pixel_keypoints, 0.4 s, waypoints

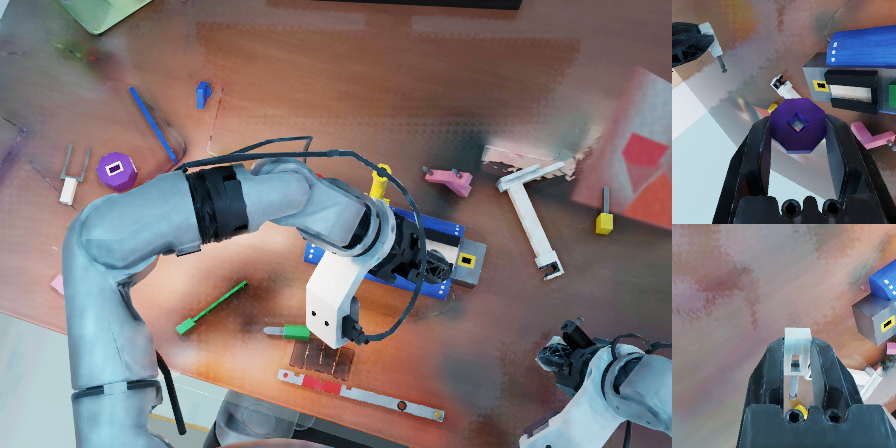R 226 143 873, -30 -1 95, -68 -70 -22, 17. L 94 43 849, 61 30 73, -64 -34 68, 34. Camera 961, 0 -23 -97

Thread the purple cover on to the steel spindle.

R748696489648631458642616451 L475437511583480446592479466
